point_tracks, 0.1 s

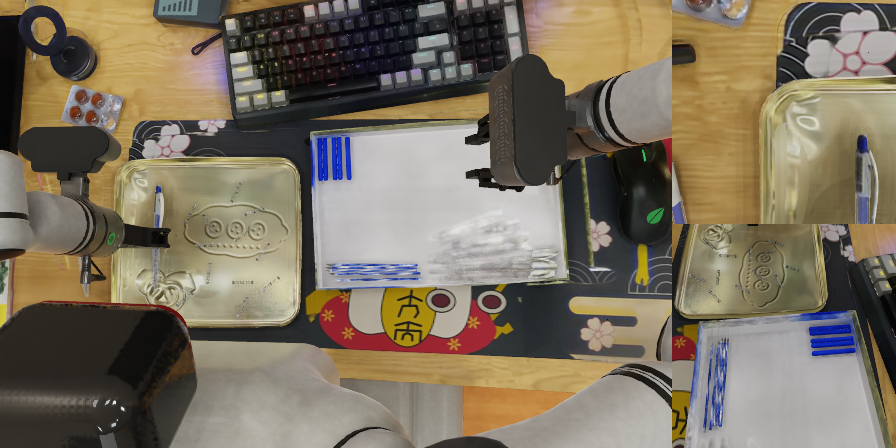R 155 -73 720, -36 8 93, 0 -100 8, 31. L -238 23 872, 16 9 98, 99 0 -16, 8. Camera 854, -16 -8 -98
0: (552.1, 133.8, 0.608)
1: (479.3, 179.7, 0.718)
2: (478.4, 133.3, 0.722)
10: (109.5, 234.1, 0.754)
11: (164.5, 241.2, 0.869)
12: (144.4, 241.2, 0.874)

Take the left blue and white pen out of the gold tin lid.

0: (552.1, 133.8, 0.608)
1: (479.2, 179.3, 0.718)
2: (478.3, 133.3, 0.722)
10: (103.2, 232.5, 0.740)
11: (156.7, 239.8, 0.857)
12: (142.1, 239.7, 0.860)
